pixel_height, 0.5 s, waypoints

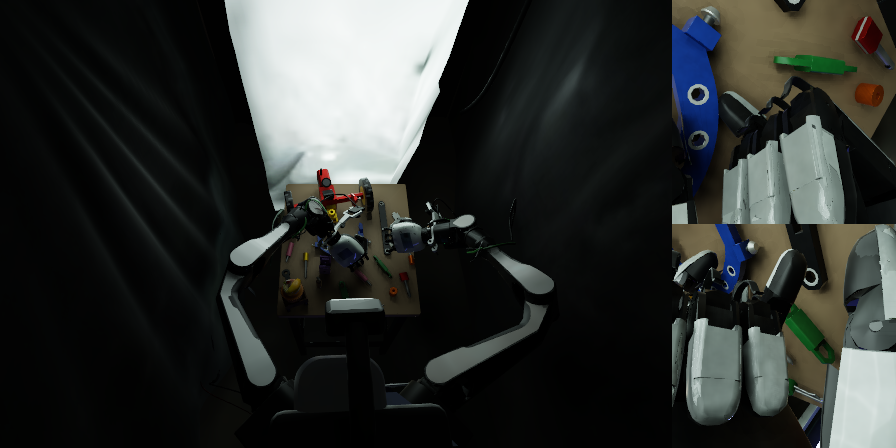R 227 1110 575, 1 100 -1, 100 -1 3, 30, tips 49 97 61, 51 43 67, 27 74 -2, 39 71 -18, 48 69 -36. L 74 1155 554, 10 97 23, 64 11 -76, 20, tips 34 -101 64, 36 -44 72, 25 -74 9, 40 -72 -4, 57 -69 -15. Camera 1163, 1 87 49, 100 -1 0

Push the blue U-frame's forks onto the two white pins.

R404237053500500500505i500501500 L352240037507490494480t500500500
